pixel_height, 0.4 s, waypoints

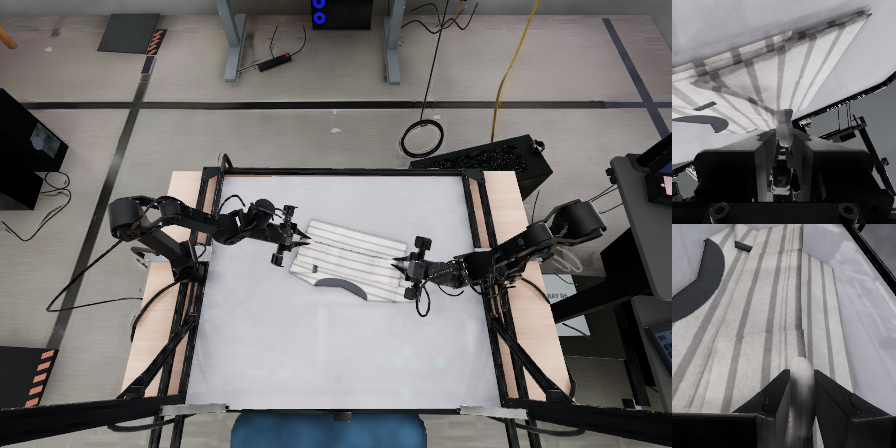R 177 961 318, -77 49 40, 20 -40 89, 12. L -87 957 386, 85 52 0, 22 -37 90, 12. Camera 1035, 0 91 42, 100 0 0

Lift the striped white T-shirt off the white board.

R402268210555489492488 L298250211555493489488
